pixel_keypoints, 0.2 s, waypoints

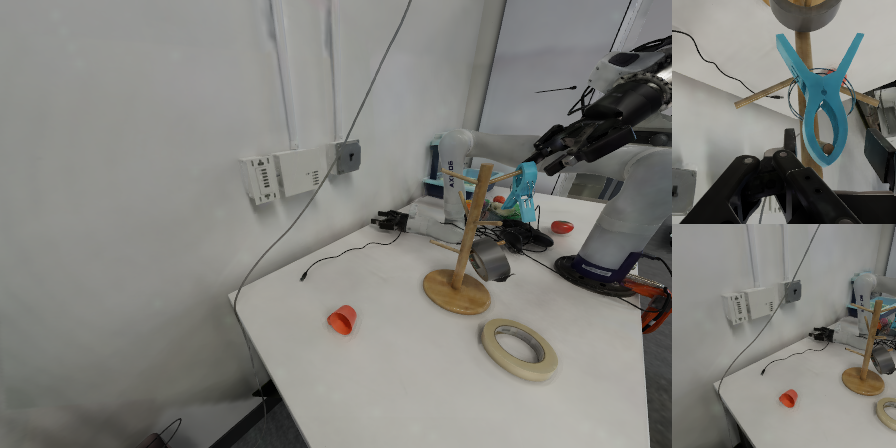R 410 -116 430, -69 63 36, -6 44 -90, 54. Camera 454, -6 -89 -45

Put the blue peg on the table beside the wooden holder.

R760352510680417515710430505
